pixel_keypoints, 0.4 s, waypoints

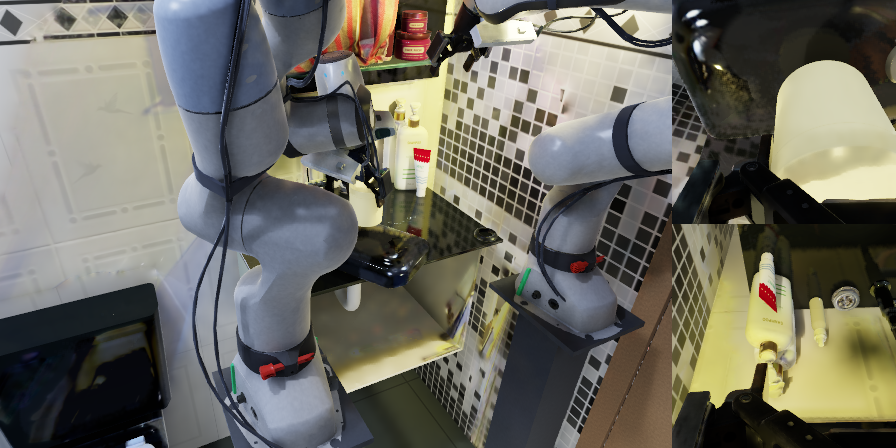R 257 -345 1088, -20 53 83, -92 20 -35, 88. L 68 -55 1079, 21 70 68, -76 -33 57, 79. Camera 836, 0 -86 -51

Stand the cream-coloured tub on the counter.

L581384573574440556595449580
